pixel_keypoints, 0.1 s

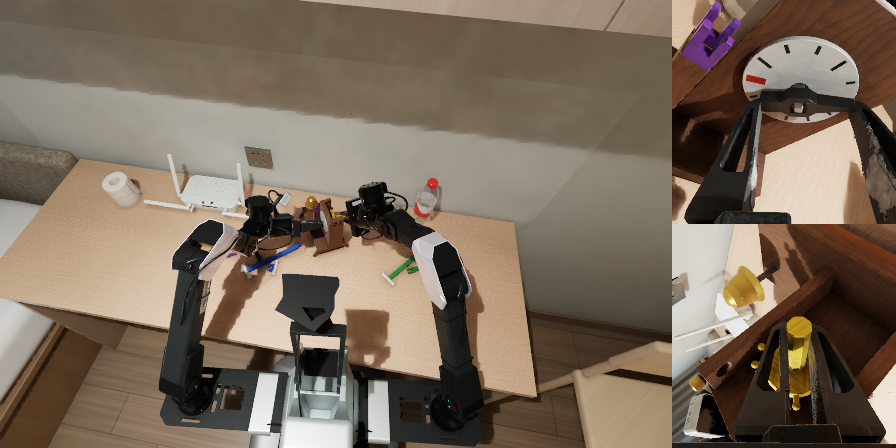R 23 -24 1054, -55 -6 83, 22 95 22, 11. L -56 1 1036, 95 -8 29, 30 15 -94, 50. Camera 989, 2 -56 -83

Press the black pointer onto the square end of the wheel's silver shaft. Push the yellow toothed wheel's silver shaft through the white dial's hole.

R531492501505484500507494498 L445505503486500523484498484
